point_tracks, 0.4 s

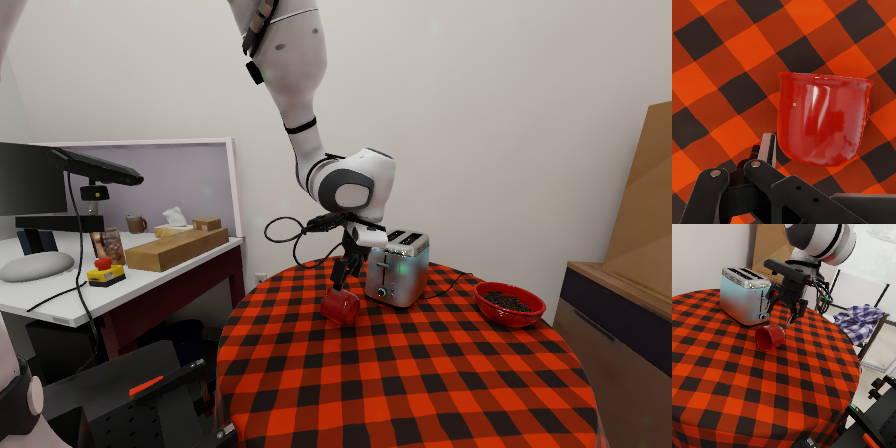R 27 159 629, -19 89 40, 53 -25 81, 90. Camera 422, -1 -97 -25
0: (356.4, 245.3, 0.580)
1: (334.9, 294.4, 0.584)
2: (355.8, 275.5, 0.673)

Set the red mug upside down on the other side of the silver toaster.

0: (381.9, 262.5, 0.556)
1: (344.2, 301.1, 0.577)
2: (364.5, 281.5, 0.664)
